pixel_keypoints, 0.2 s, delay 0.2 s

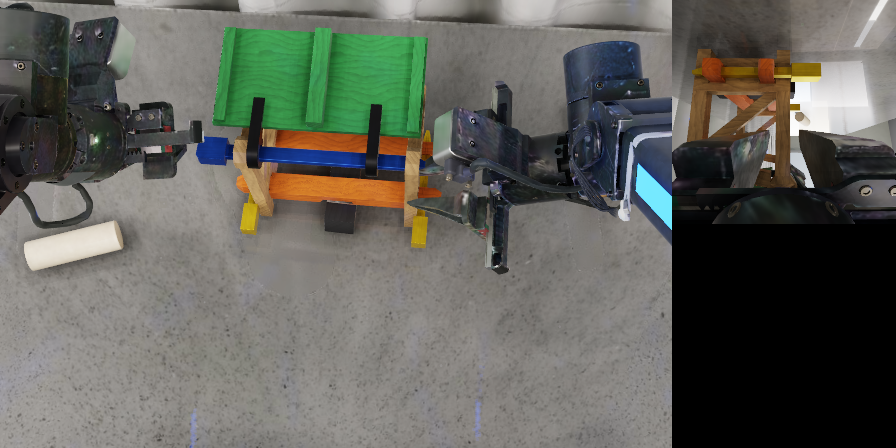R 79 -34 793, -84 11 54, -10 94 -34, 29. L -154 -67 758, 37 -7 92, -93 2 38, 30. Camera 834, 0 -35 -94

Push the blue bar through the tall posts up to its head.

R710420503587409504584489501 L237383500305388499349383501
